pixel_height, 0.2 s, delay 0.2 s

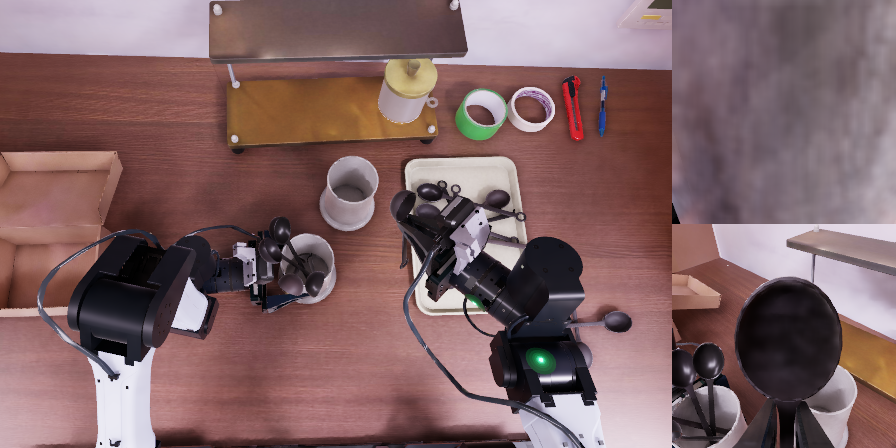R 126 590 180, -69 27 67, 70 3 72, 12. L -15 813 163, 100 5 9, 9 0 -100, 84. Camera 864, 5 96 29, 100 -5 0

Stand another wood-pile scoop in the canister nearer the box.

R368222271497479517488 L302270051500500500486
